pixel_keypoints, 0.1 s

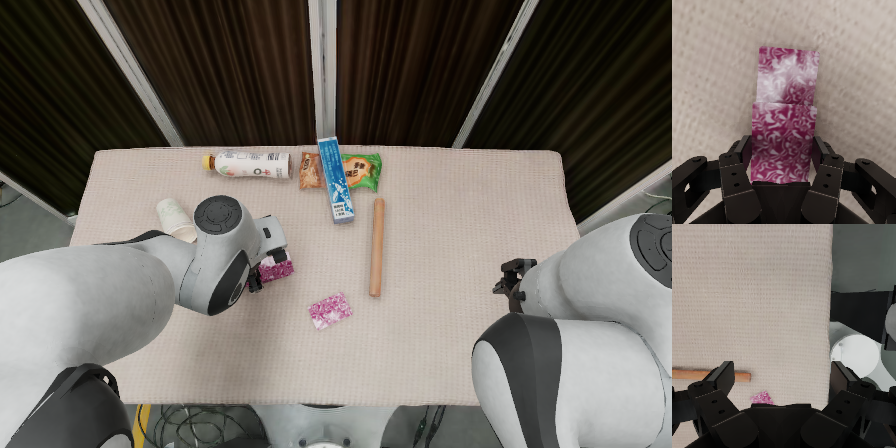R 246 144 600, -1 38 93, -5 93 -38, 85. L -186 104 908, -4 36 93, 39 86 -32, 54. Camera 914, 1 -39 -92

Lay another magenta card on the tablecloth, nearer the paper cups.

L385568470403609476393568473
